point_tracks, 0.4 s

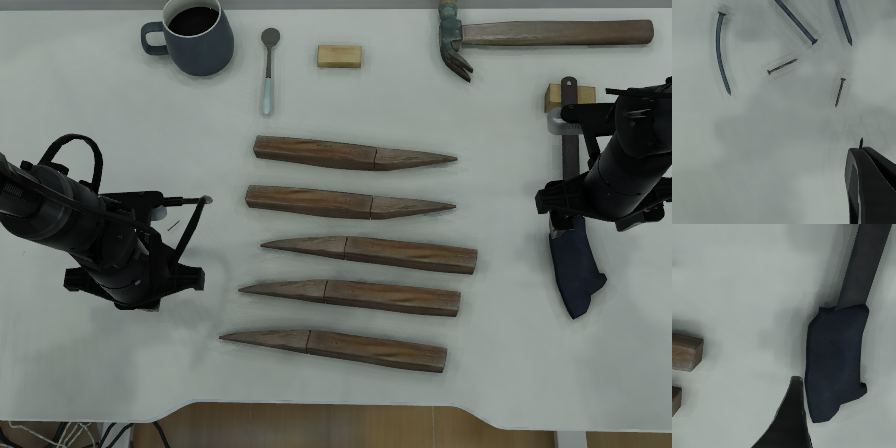R 283 -3 818, 3 39 92, 100 -9 1, 69. L -211 85 836, 4 39 92, 100 -1 -4, 1. Camera 842, -3 -41 -91
0: (623.7, 173.1, 0.707)
1: (548.6, 225.1, 0.817)
2: (626.5, 217.9, 0.818)
10: (120.7, 262.7, 0.726)
11: (161.9, 298.1, 0.836)
12: (144.2, 298.2, 0.837)

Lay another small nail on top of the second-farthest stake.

0: (623.7, 173.3, 0.707)
1: (548.2, 225.2, 0.817)
2: (626.9, 218.0, 0.818)
10: (119.1, 265.4, 0.722)
11: (159.7, 302.4, 0.832)
12: (142.4, 302.5, 0.832)
